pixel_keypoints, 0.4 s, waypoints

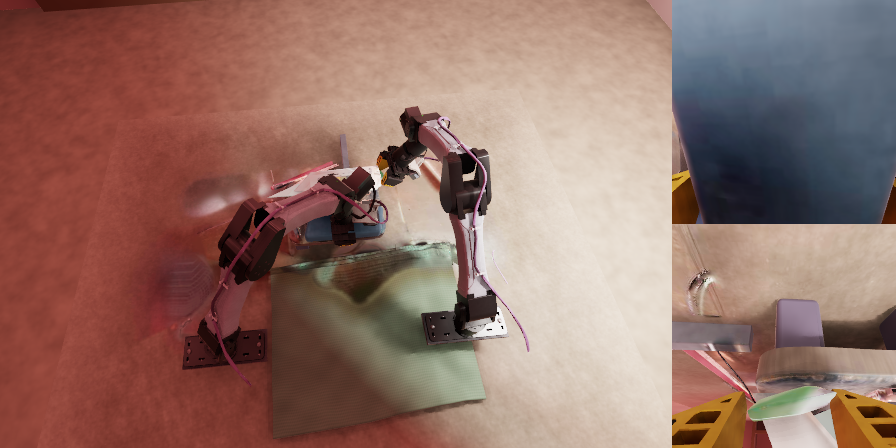R 145 -153 1118, -53 46 71, 18 88 -43, 44. L 25 -2 1037, 9 27 96, 9 96 -27, 87. Camera 948, -2 -46 -89

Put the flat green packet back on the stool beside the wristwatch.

R570395499542421492545436502 L506479498509523498507475497
